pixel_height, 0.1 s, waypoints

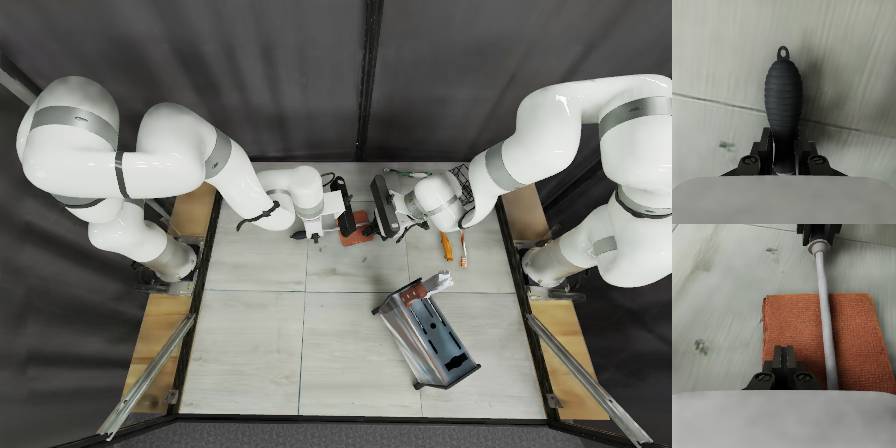R 102 856 377, -67 73 -14, -21 0 98, 0. L -63 857 380, 1 100 1, -20 -1 98, 19. Camera 880, 0 90 43, 100 0 0

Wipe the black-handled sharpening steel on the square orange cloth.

R368233022500500499500 L299234023500500500481
